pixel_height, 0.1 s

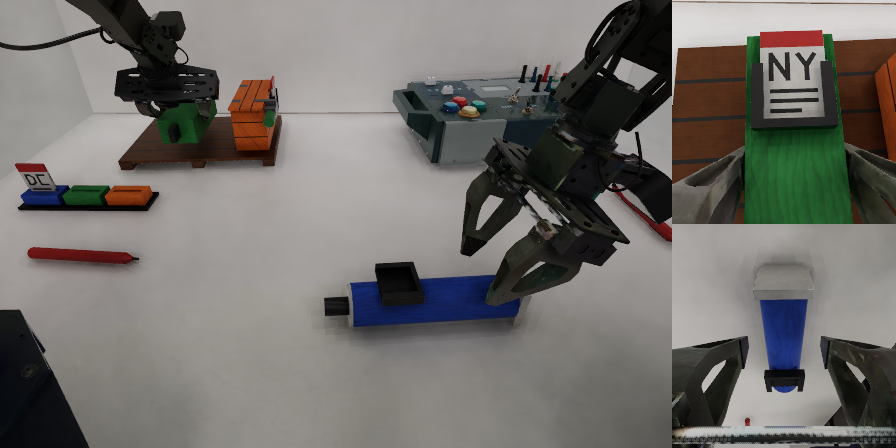R 139 262 279, -34 94 -3, 6 -1 -100, 63. L -262 256 668, -2 77 63, 100 1 3, 57. Camera 324, -1 60 80, 100 1 0

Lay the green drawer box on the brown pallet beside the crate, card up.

R483268062500500500501 L186115065502500500489
